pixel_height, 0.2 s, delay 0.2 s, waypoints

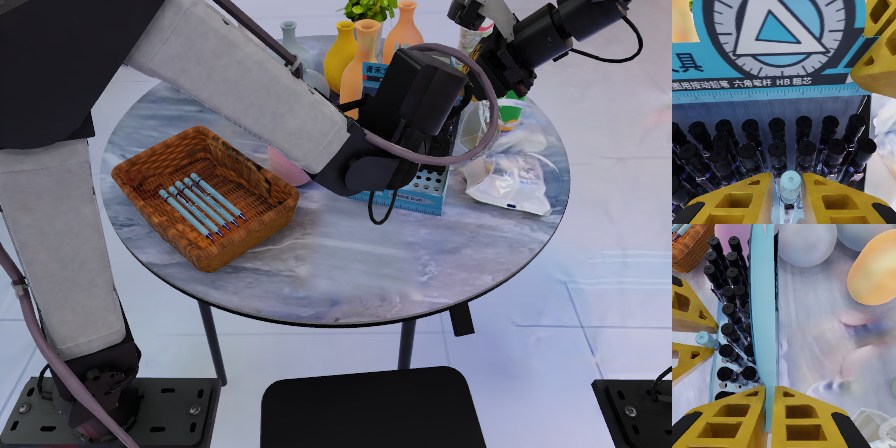R 164 319 567, -66 70 26, 30 -7 95, 1. L 104 354 531, 29 36 89, 95 1 -31, 13. Camera 493, -1 71 70, 100 1 0

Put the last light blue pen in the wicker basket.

R463087171500502498499 L413124138499500500491
